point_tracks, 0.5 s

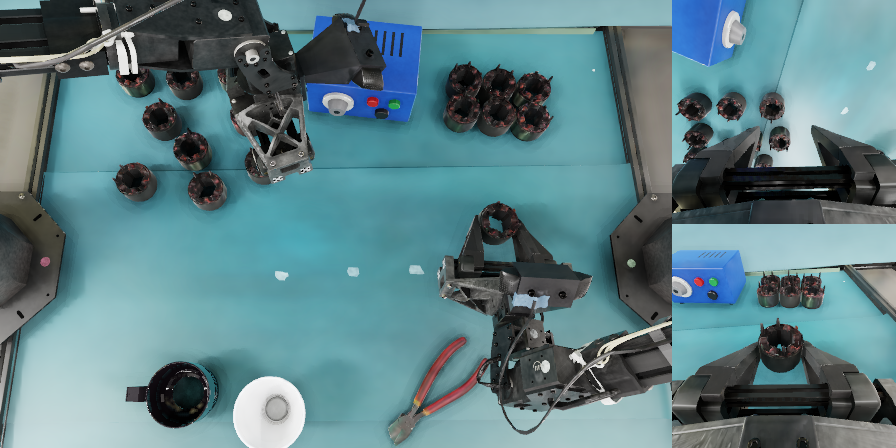R 205 2 645, 5 -85 53, 100 6 0, 44. L -71 -99 600, 1 27 96, 34 90 -26, 63. Camera 677, 0 -28 -96
0: (507.3, 313.4, 0.582)
1: (470.6, 224.2, 0.645)
2: (519.7, 227.2, 0.645)
10: (261.0, 87.6, 0.484)
11: (287.5, 171.7, 0.589)
12: (266.3, 111.9, 0.611)

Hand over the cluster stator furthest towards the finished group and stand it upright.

0: (520.5, 310.4, 0.609)
1: (508.6, 226.0, 0.674)
2: (538.2, 232.9, 0.671)
10: (239.0, 92.2, 0.520)
11: (268.1, 171.0, 0.624)
12: (248.1, 114.0, 0.646)
